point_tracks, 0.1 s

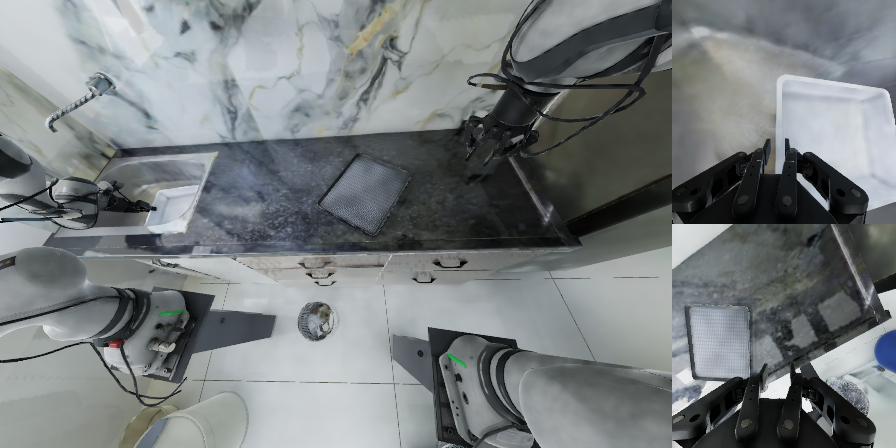R 366 -169 484, 7 46 89, 86 43 -29, 40. L -977 -77 996, 29 11 95, 94 -24 -26, 27. Camera 659, -7 -46 -89
0: (514.2, 112.4, 0.377)
1: (466.0, 154.6, 0.492)
2: (490.9, 162.2, 0.475)
10: (120.4, 204.8, 0.882)
11: (154.7, 208.4, 0.990)
12: (148.6, 210.7, 1.002)

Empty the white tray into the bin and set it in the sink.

0: (514.2, 112.4, 0.377)
1: (466.0, 154.7, 0.492)
2: (491.0, 162.2, 0.475)
10: (112.0, 202.8, 0.857)
11: (148.1, 206.6, 0.965)
12: (142.0, 209.1, 0.977)
